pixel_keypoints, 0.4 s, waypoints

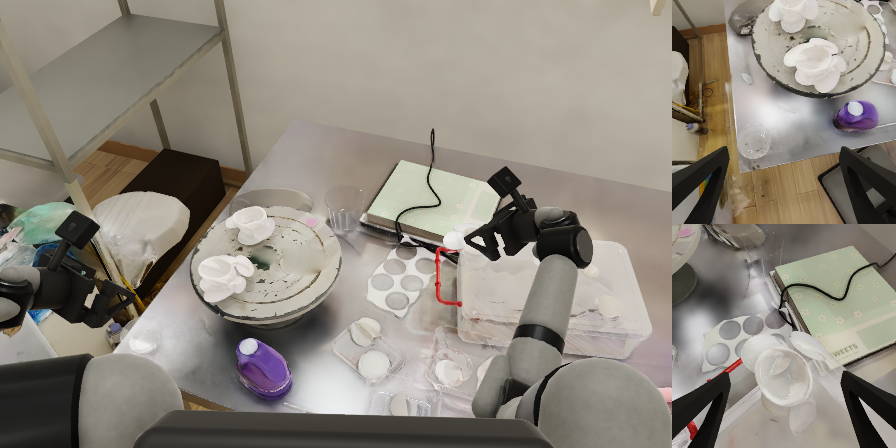R 282 9 1011, -51 5 86, 74 -49 47, 88. L -353 96 823, 39 8 92, 84 36 -39, 88. Camera 906, -3 -71 -70

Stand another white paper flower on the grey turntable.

R689515532622538530654500526 L204596500299615499250570501
